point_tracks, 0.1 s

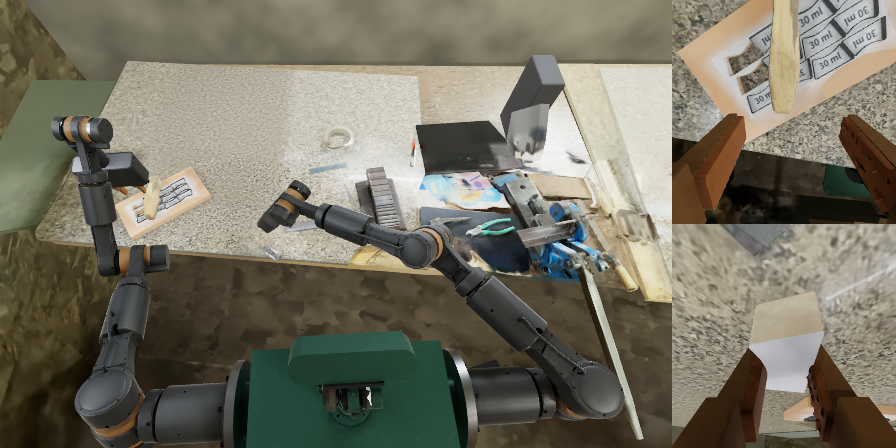R -185 -25 1083, -37 19 91, -58 72 -39, 16. L -561 -94 1014, 0 37 93, 100 -9 4, 44. Camera 996, 0 -48 -88
0: (283.1, 206.3, 0.974)
1: (277.2, 211.4, 1.090)
2: (269.4, 220.0, 1.076)
10: (108.5, 168.1, 0.902)
11: (145.1, 189.2, 1.015)
12: (121.8, 191.2, 1.013)

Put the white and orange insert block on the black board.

0: (283.6, 206.1, 0.974)
1: (277.0, 212.0, 1.089)
2: (270.3, 219.3, 1.077)
10: (108.5, 168.1, 0.902)
11: (145.1, 189.2, 1.015)
12: (121.7, 191.2, 1.013)
